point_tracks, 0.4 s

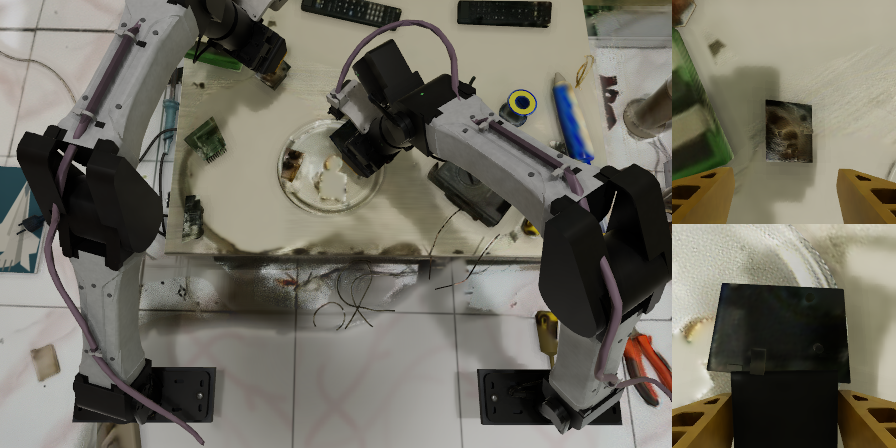R 51 -129 757, -26 3 96, 66 -72 20, 49. L -123 -283 723, 24 -11 97, 80 59 -13, 51. Camera 743, 0 -25 -97
0: (395.0, 130.4, 0.641)
1: (353.4, 160.9, 0.750)
2: (380.3, 132.5, 0.764)
10: (222.5, 21.1, 0.607)
11: (276.3, 57.5, 0.718)
12: (241.3, 33.5, 0.727)

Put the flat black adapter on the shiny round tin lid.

0: (393.9, 131.1, 0.639)
1: (360.2, 151.3, 0.752)
2: (370.7, 140.4, 0.758)
10: (224.5, 26.7, 0.619)
11: (277.6, 63.0, 0.730)
12: (243.5, 39.7, 0.741)
